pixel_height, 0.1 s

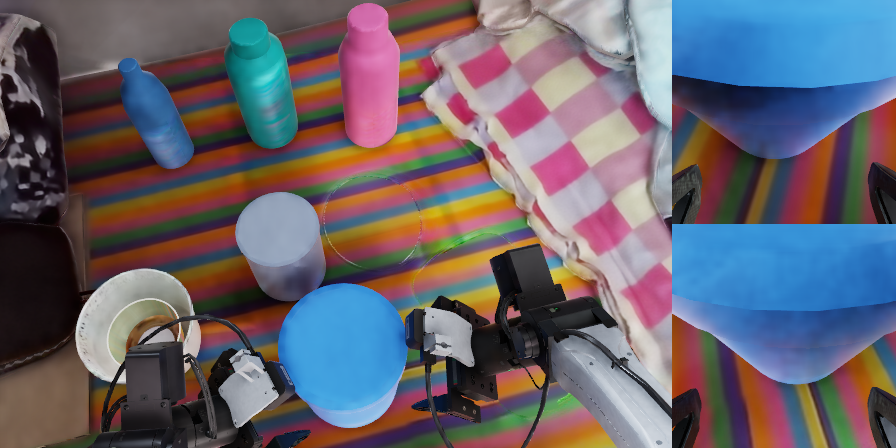R 55 771 202, -75 66 -1, 4 6 100, 97. L -125 771 162, 65 67 35, 51 -5 -86, 96. Camera 880, -6 88 47, 100 7 0

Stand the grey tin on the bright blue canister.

R427356124506500502501 L275394124507502500499
